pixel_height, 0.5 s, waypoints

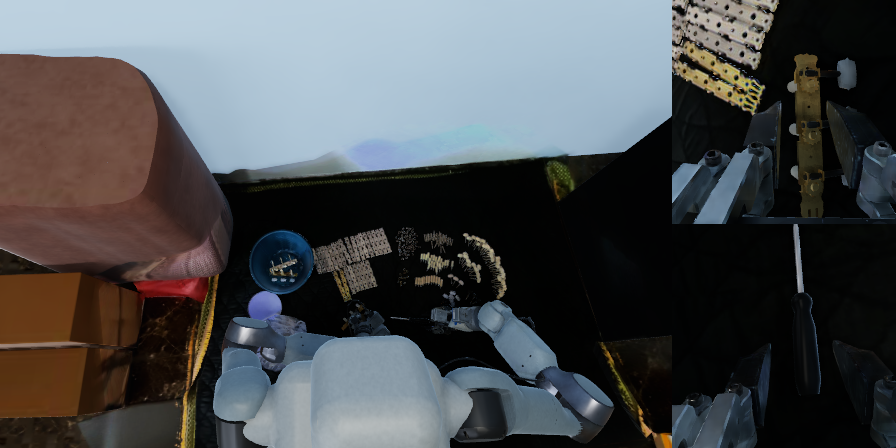R 325 1518 171, -55 83 6, 12 0 99, 41. L 95 1502 198, -1 82 57, 64 44 -63, 28. Camera 1551, 1 94 33, 100 -1 0

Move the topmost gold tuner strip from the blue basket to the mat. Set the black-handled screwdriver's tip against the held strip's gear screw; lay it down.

R430318096500500501519 L355309110487499484532
